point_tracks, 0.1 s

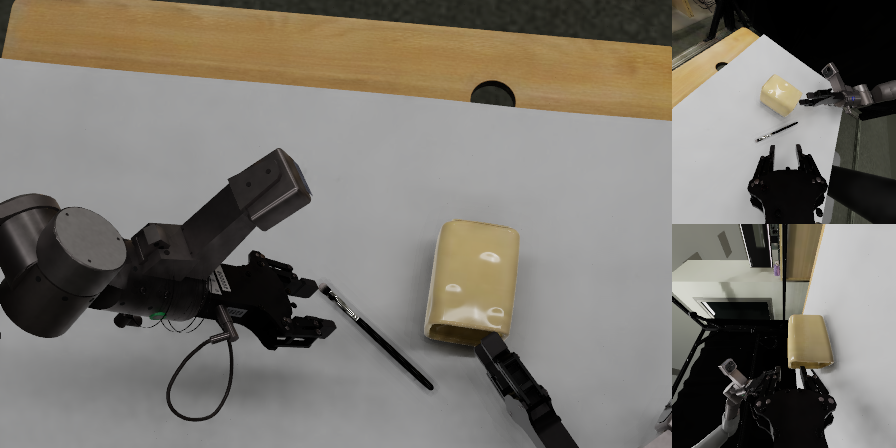R 146 120 1013, -54 -81 23, 0 28 96, 36. L -22 76 975, 70 18 69, 36 74 -56, 38. Camera 1087, 0 -28 -96
0: (567.1, 462.0, 0.985)
1: (496.0, 346.7, 0.987)
2: (487.6, 356.6, 1.040)
10: (207.3, 289.5, 0.892)
11: (323.0, 333.8, 0.958)
12: (300.4, 283.1, 0.991)

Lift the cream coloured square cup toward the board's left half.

0: (570.6, 460.3, 0.986)
1: (500.2, 344.5, 0.988)
2: (491.9, 354.7, 1.042)
10: (204.1, 287.4, 0.893)
11: (319.7, 330.5, 0.960)
12: (296.8, 280.5, 0.992)
